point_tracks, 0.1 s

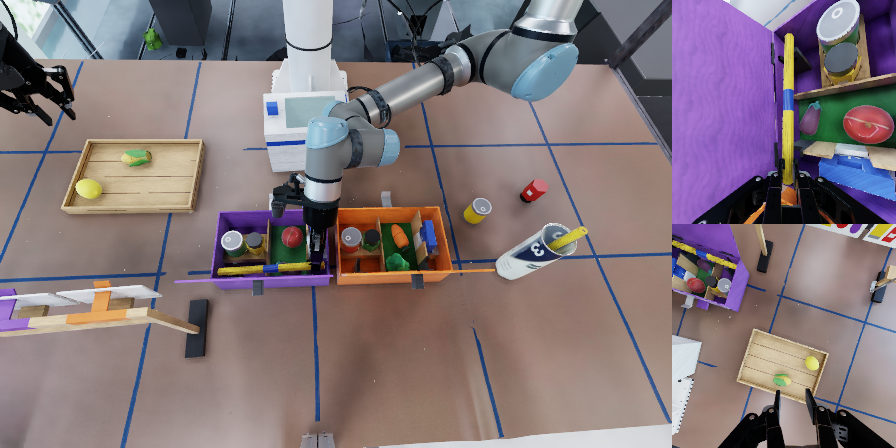R -558 -217 625, -5 44 90, -92 33 -21, 40. L -47 92 724, -10 87 49, 0 -49 87, 17. Camera 793, 5 -43 -90
0: (4.6, 62.3, 0.517)
1: (75.0, 112.4, 0.631)
2: (41.8, 119.9, 0.618)
10: (319.8, 218.4, 0.665)
11: (316.2, 258.9, 0.740)
12: (315.4, 268.5, 0.707)

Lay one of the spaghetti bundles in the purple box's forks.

0: (4.5, 62.4, 0.517)
1: (75.0, 112.4, 0.631)
2: (41.7, 120.0, 0.618)
10: (320.1, 217.6, 0.665)
11: (316.7, 256.3, 0.746)
12: (315.6, 269.7, 0.701)
